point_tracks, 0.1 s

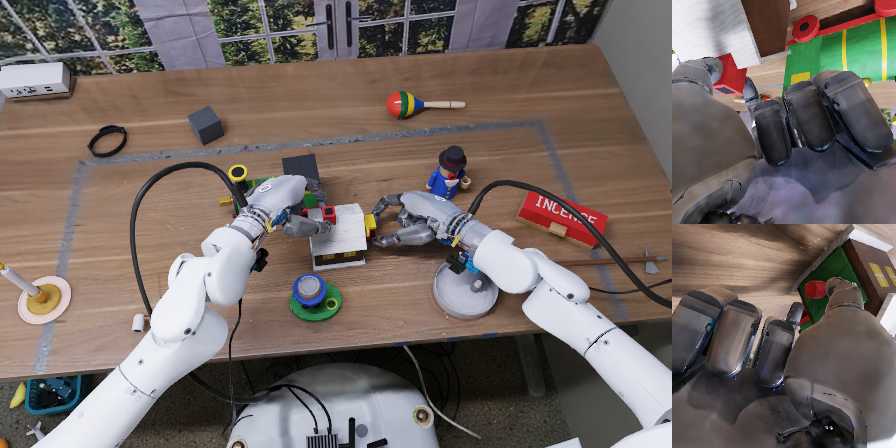R 77 14 959, -71 43 56, 6 83 -56, 33, tips -46 -147 227, -42 -189 227, -17 -148 123, 4 -150 118, 19 -160 112. L -17 -14 883, 49 34 80, -25 -83 51, 20, tips -66 145 222, -67 175 223, -34 144 125, -13 145 122, 3 153 113. Camera 879, 0 -50 -86
0: (427.2, 202.5, 0.892)
1: (375.1, 219.7, 0.974)
2: (377.9, 242.8, 0.944)
3: (-0.046, -0.147, 0.227)
4: (-0.042, -0.189, 0.227)
5: (-0.017, -0.148, 0.123)
6: (0.004, -0.150, 0.118)
7: (0.019, -0.160, 0.112)
10: (287.9, 188.7, 0.787)
11: (323.8, 206.9, 0.894)
12: (329.2, 225.4, 0.873)
13: (-0.066, 0.145, 0.222)
14: (-0.067, 0.175, 0.223)
15: (-0.034, 0.144, 0.125)
16: (-0.013, 0.145, 0.122)
17: (0.003, 0.153, 0.113)

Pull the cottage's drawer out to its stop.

0: (419.9, 206.0, 0.900)
1: (368.9, 222.3, 0.984)
2: (371.6, 246.2, 0.953)
3: (-0.046, -0.148, 0.227)
4: (-0.042, -0.188, 0.227)
10: (288.1, 191.6, 0.792)
11: (324.9, 215.0, 0.893)
12: (327.6, 224.1, 0.883)
14: (-0.066, 0.175, 0.223)
